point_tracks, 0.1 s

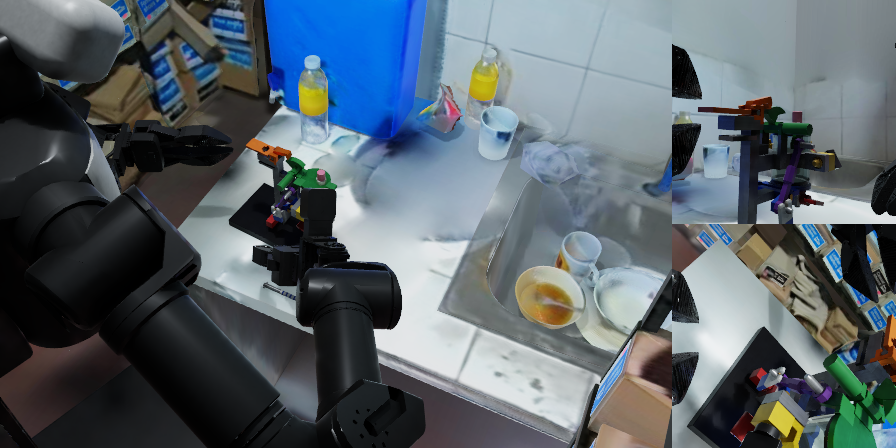R -117 45 1244, -43 -15 89, 90 0 43, 22. L -198 -141 1291, 100 -1 -2, 2 65 76, 17. Camera 1068, 0 -65 -76
0: (294.9, 263.5, 1.137)
1: (257.2, 250.2, 1.235)
2: (280.0, 249.9, 1.253)
10: (159.2, 146.2, 1.293)
11: (227.1, 153.2, 1.305)
12: (224.4, 138.0, 1.277)

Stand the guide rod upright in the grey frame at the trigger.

0: (323.7, 280.4, 1.136)
1: (276.4, 277.3, 1.226)
2: (298.3, 269.7, 1.249)
10: (159.2, 146.2, 1.293)
11: (227.1, 153.3, 1.305)
12: (224.3, 138.0, 1.277)
